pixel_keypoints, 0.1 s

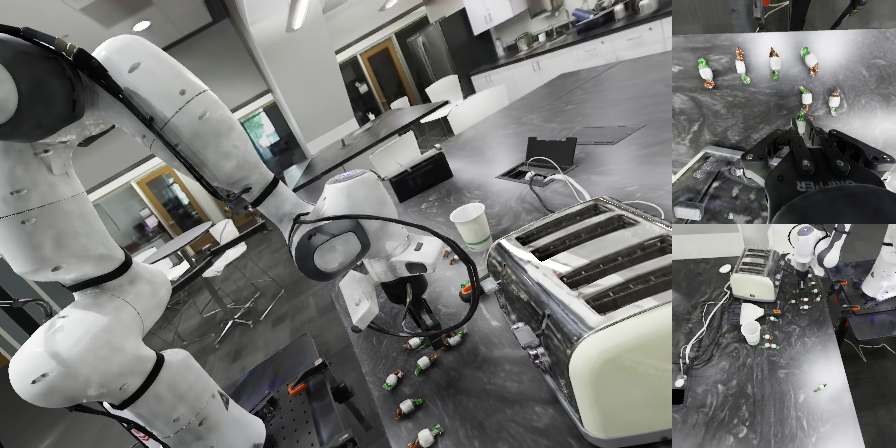R 179 211 599, 46 83 30, -15 -26 95, 20. Camera 512, -47 -82 -31

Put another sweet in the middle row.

R566625448595706469590695438
